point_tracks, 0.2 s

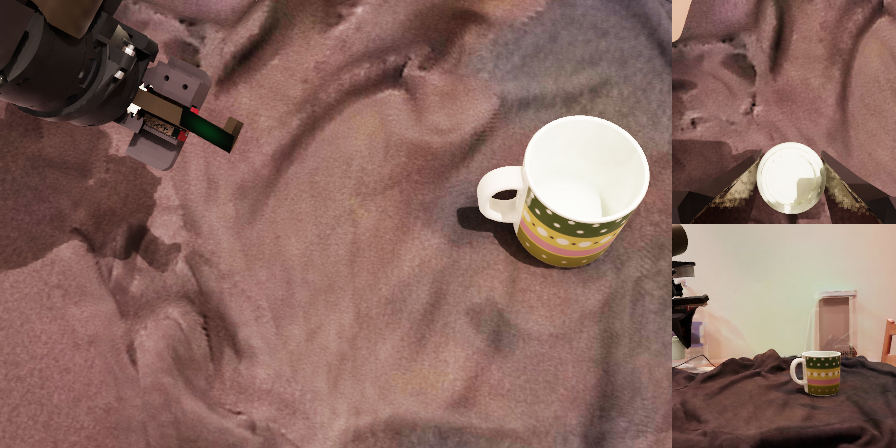R -113 -73 622, 23 7 97, 87 43 -24, 34. Camera 630, 0 -47 -88
0: (60.8, 64.0, 0.506)
1: (120.6, 90.3, 0.629)
2: (192.3, 125.0, 0.616)

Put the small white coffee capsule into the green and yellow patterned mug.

0: (64.2, 63.5, 0.505)
1: (145.6, 100.3, 0.624)
2: (172.1, 113.1, 0.619)
